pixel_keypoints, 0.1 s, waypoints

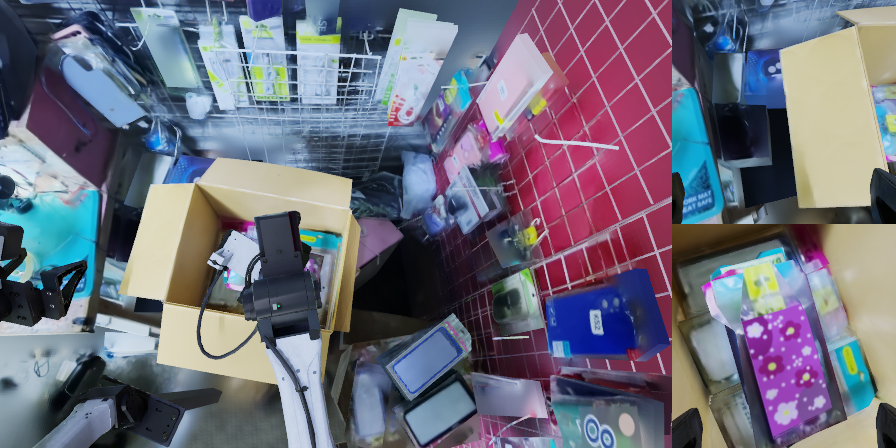R -117 78 662, -30 -3 95, 46 -88 12, 84. L -417 55 536, 12 -44 89, 98 20 -3, 91. Camera 963, 4 -38 -92

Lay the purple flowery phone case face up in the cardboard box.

R457594448418603446454532452 L137639503250568501177544502
